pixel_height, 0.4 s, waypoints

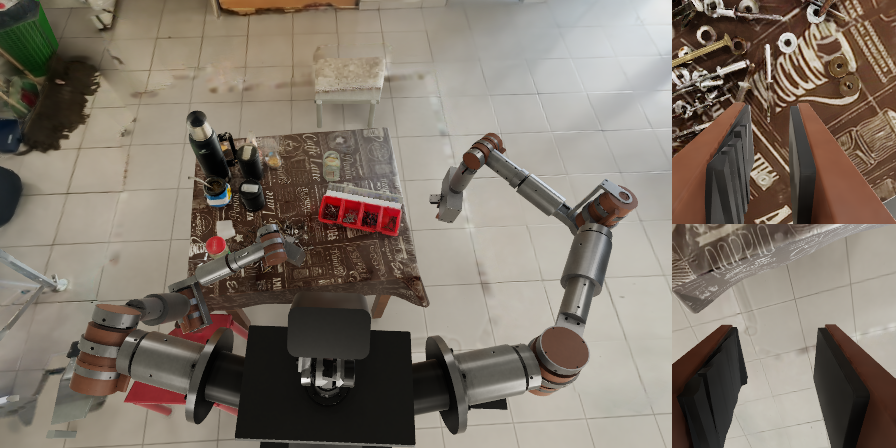R 355 1150 641, -5 100 2, 20 -1 98, 30. L -143 1285 539, 8 98 16, 88 0 -47, 14. Camera 1332, 1 89 46, 100 -2 0

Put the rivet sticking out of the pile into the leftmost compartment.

R441211183500500500501 L288259020500500500498
